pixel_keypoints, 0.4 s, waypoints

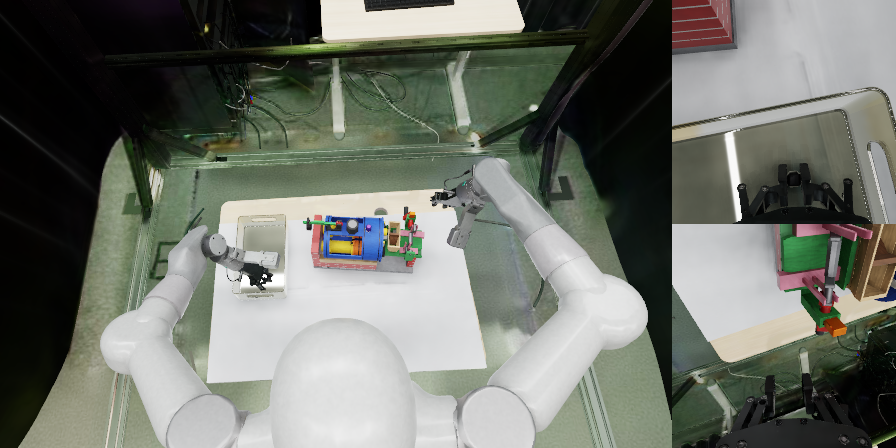R 297 -58 1142, -21 15 97, -97 -17 -18, 25. L -212 168 1267, 52 42 74, -11 90 -43, 12. Camera 1229, -2 -43 -90

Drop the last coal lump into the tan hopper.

R626455500612472501596467499 L404549449431575454432566451
